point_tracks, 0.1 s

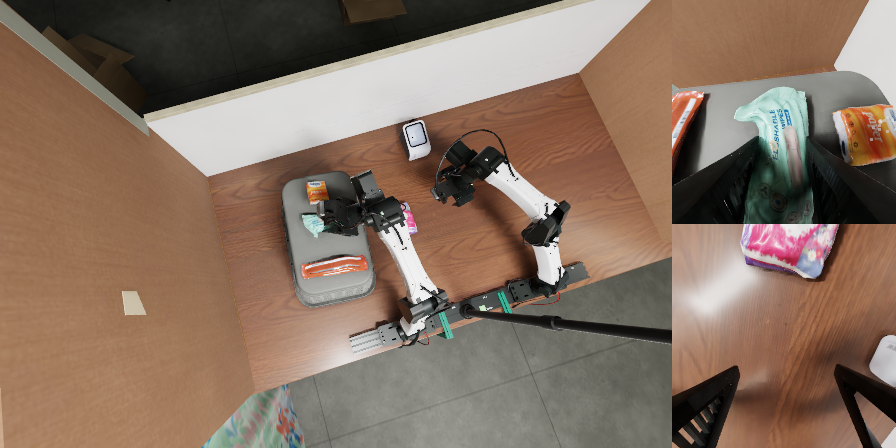R 398 -113 1117, -13 29 95, -49 -85 19, 92. L -29 -3 904, -76 20 62, -5 -97 24, 47. Camera 1190, 0 -22 -97
0: (464.9, 178.0, 1.003)
1: (456.3, 205.6, 1.106)
2: (438.8, 179.5, 1.128)
10: (359.5, 213.8, 0.830)
11: (325.4, 211.6, 0.913)
12: (326.5, 234.2, 0.896)

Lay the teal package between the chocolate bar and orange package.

0: (464.9, 178.0, 1.003)
1: (456.3, 205.7, 1.106)
2: (438.7, 179.4, 1.128)
10: (359.5, 213.8, 0.830)
11: (325.2, 205.1, 0.917)
12: (326.9, 241.1, 0.892)
